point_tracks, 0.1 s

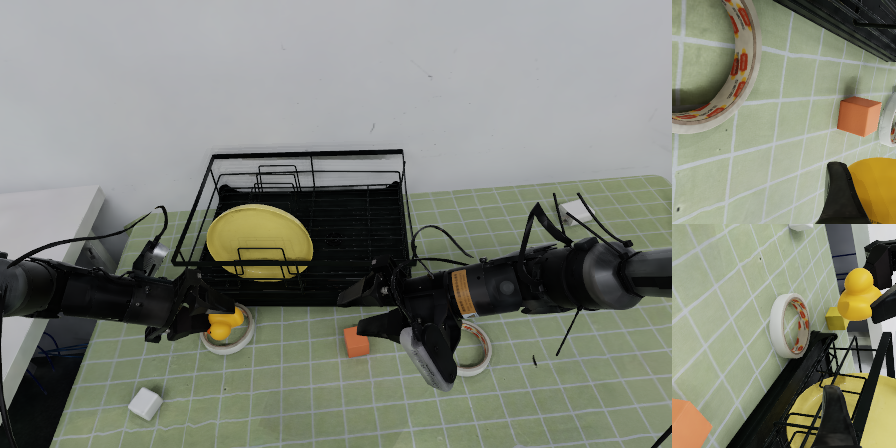R 25 116 533, -85 28 45, -48 -76 -43, 46. L -171 132 611, 77 28 58, 58 -67 -45, 37. Camera 651, -6 -68 -73
0: (446.1, 295.6, 0.478)
1: (367.1, 331.2, 0.547)
2: (343.4, 296.7, 0.519)
10: (133.6, 300.1, 0.542)
11: (228.4, 302.8, 0.598)
12: (210.6, 325.2, 0.624)

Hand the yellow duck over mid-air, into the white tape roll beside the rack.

0: (446.3, 295.4, 0.478)
1: (367.3, 331.0, 0.547)
2: (343.6, 296.5, 0.519)
10: (160.3, 308.8, 0.539)
11: (252.4, 310.0, 0.594)
12: (238.9, 330.7, 0.613)
